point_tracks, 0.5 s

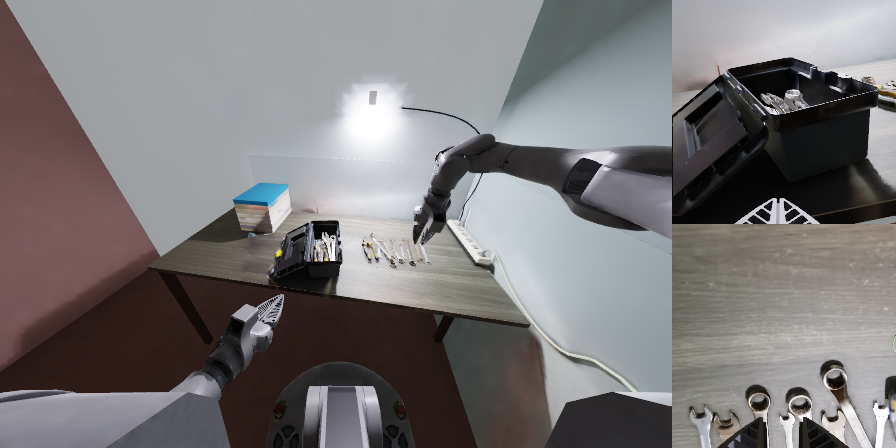R 337 69 763, 4 71 70, -98 -11 17, 18. L -181 244 609, 25 -23 94, 94 27 -18, 0. Base. Camera 652, 1 -86 -51
0: (428.0, 219.5, 0.679)
1: (423.9, 241.6, 0.760)
2: (414.1, 240.4, 0.766)
10: (256.2, 327.2, 0.496)
11: (283.0, 300.5, 0.607)
12: (277.5, 298.3, 0.610)
base: (0.000, 0.000, 0.000)

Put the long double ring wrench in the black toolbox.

0: (428.0, 219.5, 0.679)
1: (423.8, 241.6, 0.760)
2: (414.0, 240.4, 0.766)
base: (0.024, -0.006, 0.023)
